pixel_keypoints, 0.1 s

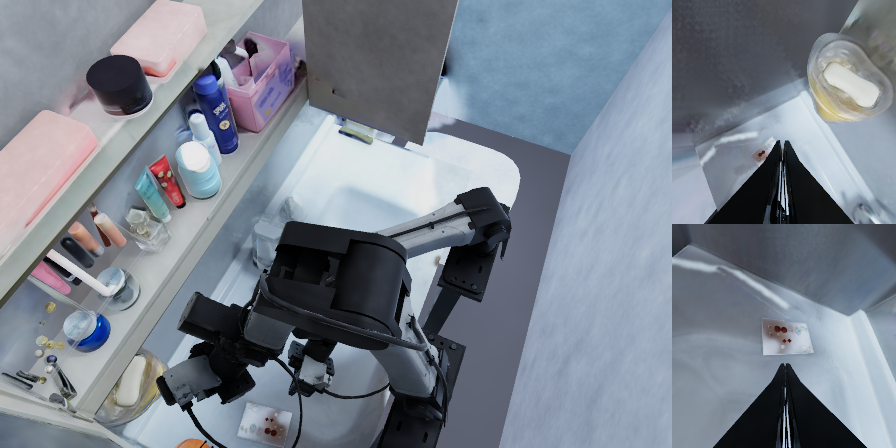R -92 359 1019, -50 85 17, -86 -47 -19, 2. L -223 284 782, -54 69 48, -60 -72 35, 5. Camera 1133, 0 -51 -86

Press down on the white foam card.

R485693508460762504454758504 L403699529374759520381772523
